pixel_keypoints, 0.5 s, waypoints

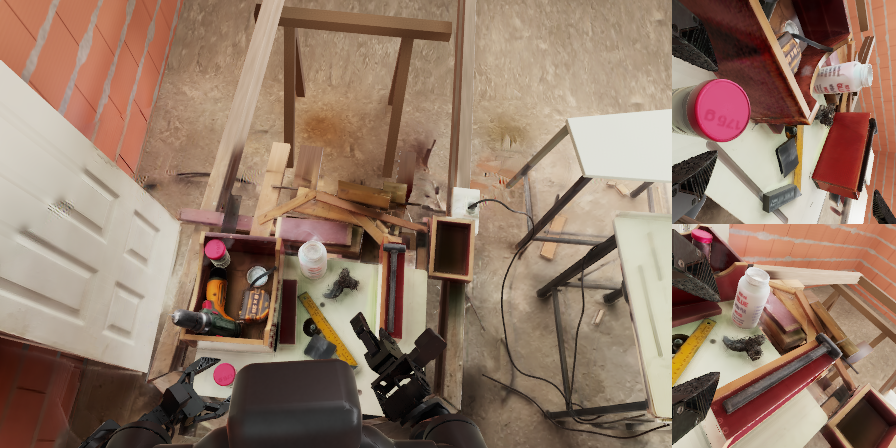R 76 228 1173, -23 -44 87, 68 57 46, 75. L -258 370 1243, 63 -33 71, 67 69 -27, 82. Camera 1348, 2 -39 -92

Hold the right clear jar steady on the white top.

R542717491513649489534678491 L360765529413745516388695518
